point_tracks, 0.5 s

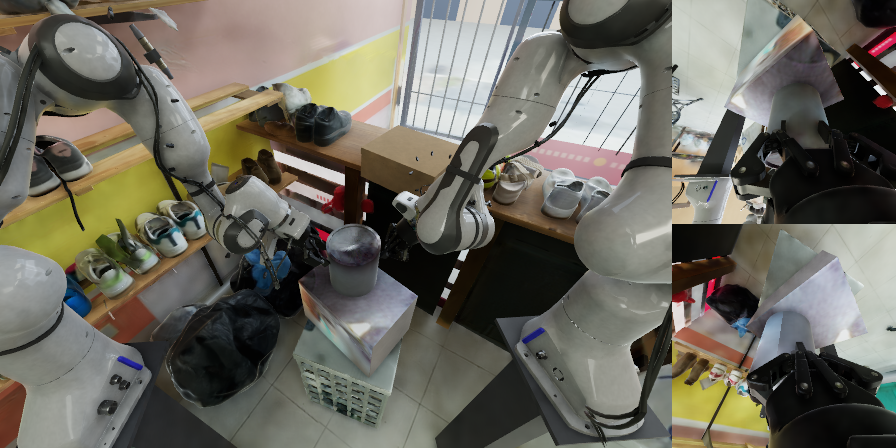R 147 92 861, -42 58 70, 8 79 -61, 0. L -34 95 871, 57 54 62, -11 -70 71, 61. Camera 624, -2 -73 -69
0: (408.6, 232.2, 0.777)
1: (384.3, 251.9, 0.867)
2: (385.5, 257.6, 0.855)
10: (299.5, 234.7, 0.796)
11: (323.9, 245.3, 0.899)
12: (326.0, 265.9, 0.842)

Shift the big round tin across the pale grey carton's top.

0: (403.7, 234.5, 0.780)
1: (379.7, 254.3, 0.869)
2: (380.9, 260.1, 0.856)
10: (299.9, 241.2, 0.788)
11: (325.2, 252.1, 0.889)
12: (326.5, 273.3, 0.831)
